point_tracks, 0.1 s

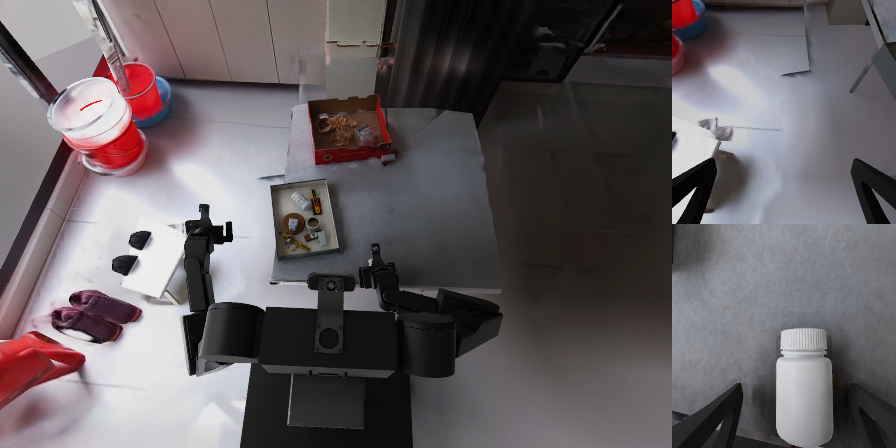R 128 164 1313, -10 -2 100, 99 -14 9, 75. L -407 -1 1302, 0 -40 92, 100 4 2, 99. Camera 1255, 1 -47 -88
0: (381.4, 278.1, 1.193)
1: (360.0, 274.5, 1.308)
2: (387.5, 270.3, 1.317)
10: (203.9, 239.3, 1.192)
11: (232.7, 224.3, 1.303)
12: (197.1, 222.9, 1.301)

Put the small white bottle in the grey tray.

0: (380.5, 277.3, 1.195)
1: (359.5, 273.3, 1.310)
2: (387.0, 269.2, 1.319)
